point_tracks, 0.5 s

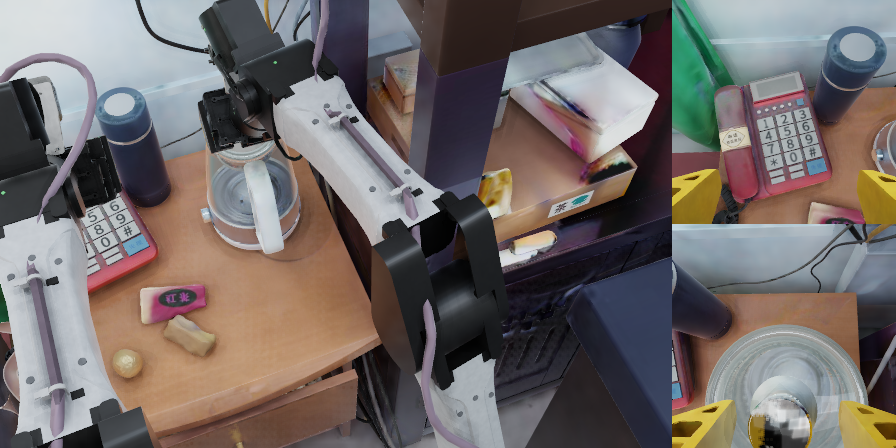R -111 -122 936, -26 2 97, 93 -27 25, 51. L -298 -56 828, -23 -20 95, 95 -26 18, 69. Camera 916, 0 -55 -83
0: (260.3, 105.9, 0.820)
1: (215.8, 129.7, 0.927)
2: (272.0, 115.7, 0.944)
10: (41.8, 189.3, 0.713)
11: (97.9, 161.0, 0.835)
12: (13.8, 181.8, 0.820)

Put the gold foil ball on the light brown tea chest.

0: (264.3, 118.0, 0.745)
1: (212.9, 139.3, 0.851)
2: (274.9, 123.2, 0.870)
10: (41.6, 189.3, 0.713)
11: (98.4, 160.8, 0.835)
12: (13.2, 181.7, 0.820)
